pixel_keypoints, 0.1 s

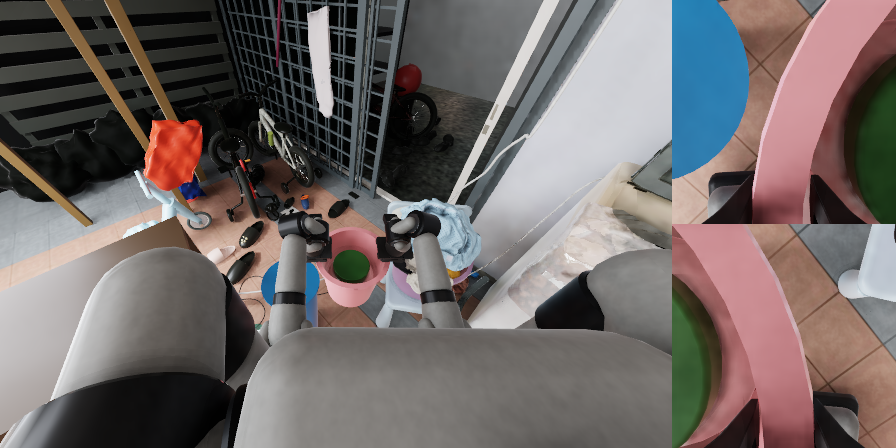R 158 107 723, -12 45 89, 99 4 12, 20. L -53 106 722, 11 44 89, 99 -6 -10, 20. Base. Camera 1321, 0 -69 -73

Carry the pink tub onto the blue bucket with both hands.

R562529500546550502552550498 L476529500487549501480550499 B508504512
